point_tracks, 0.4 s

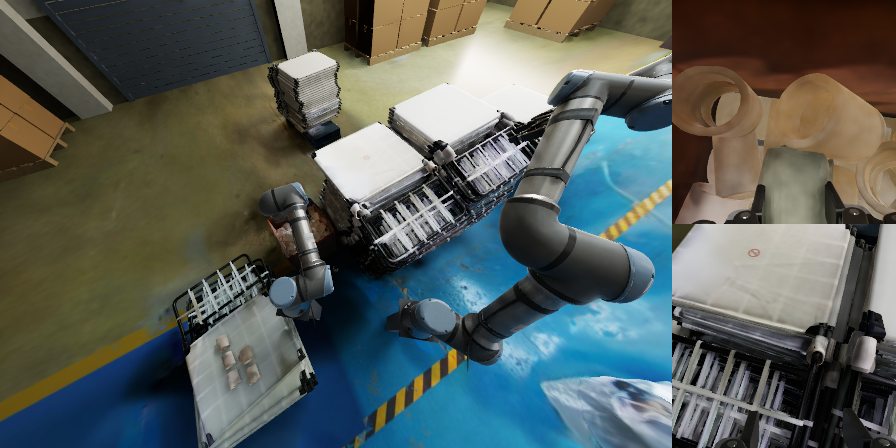R 656 -326 691, -41 8 91, 64 -68 35, 60. L -234 -57 1586, 19 44 88, 66 61 -44, 42. Camera 1592, -7 -51 -86
0: (563.6, 115.4, 0.582)
1: (510.9, 141.0, 0.677)
2: (517.7, 129.8, 0.705)
10: (303.5, 210.1, 1.480)
11: (310.5, 219.5, 1.572)
12: (306.2, 215.1, 1.599)

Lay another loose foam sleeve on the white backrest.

0: (563.5, 115.4, 0.582)
1: (510.9, 141.0, 0.677)
2: (517.6, 129.8, 0.705)
10: (295.7, 208.5, 1.394)
11: (303.5, 217.8, 1.488)
12: (299.8, 214.6, 1.509)
